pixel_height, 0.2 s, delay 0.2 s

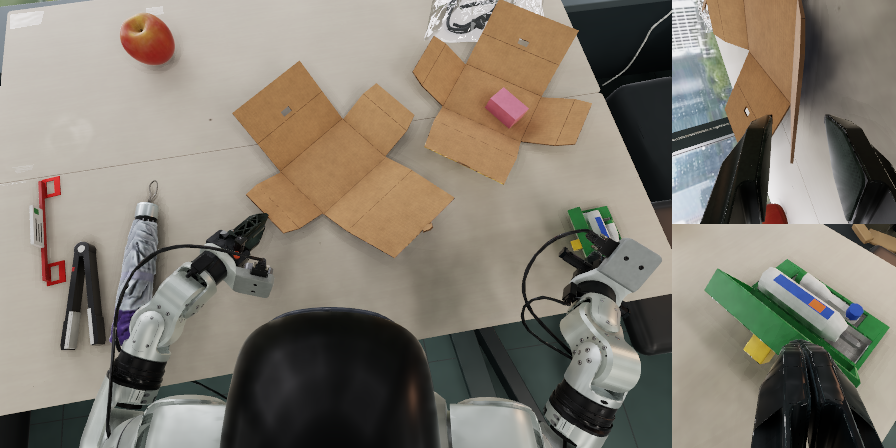R 402 611 146, 50 57 66, 80 -1 -59, 0. L -121 620 202, 53 44 73, -30 90 -32, 30. Camera 671, 0 95 31, 100 0 0

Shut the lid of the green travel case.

R602261047498502500500 L266228053510476512501
